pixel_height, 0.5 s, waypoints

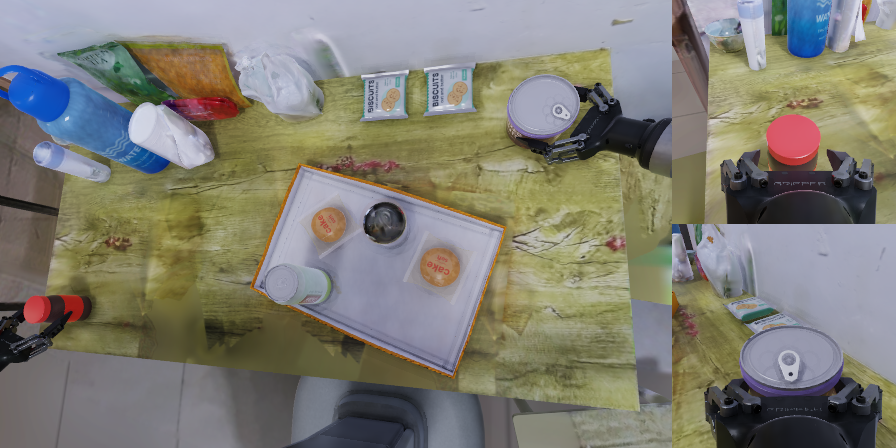R 146 683 300, -70 47 54, 61 0 79, 92. L -797 650 -17, 23 64 73, 95 0 -30, 81. Camera 719, -27 94 18, 96 28 0

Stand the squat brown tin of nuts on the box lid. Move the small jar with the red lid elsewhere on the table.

R534115036499500500460 L055307070500500500436
